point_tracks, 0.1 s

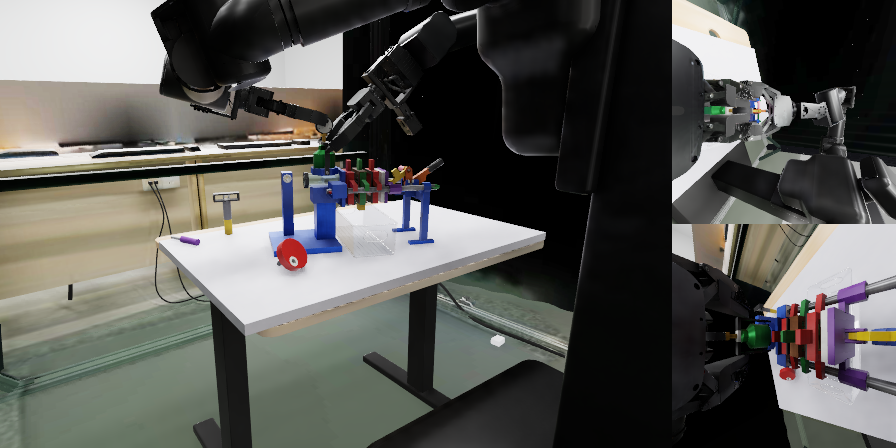R -28 -163 966, -69 73 3, 22 26 -94, 68. L -33 -227 947, 94 20 28, 22 27 -94, 12. Camera 313, 0 -96 -26
0: (360.7, 110.5, 0.962)
1: (319.6, 148.5, 1.007)
2: (327.4, 152.4, 0.924)
10: (266.7, 104.0, 0.914)
11: (322.4, 119.7, 0.932)
12: (319.7, 119.0, 0.962)

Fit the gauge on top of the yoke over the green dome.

0: (360.7, 110.5, 0.961)
1: (319.9, 148.7, 1.004)
2: (327.1, 152.2, 0.927)
10: (266.9, 106.7, 0.915)
11: (322.0, 122.2, 0.940)
12: (320.2, 121.9, 0.958)
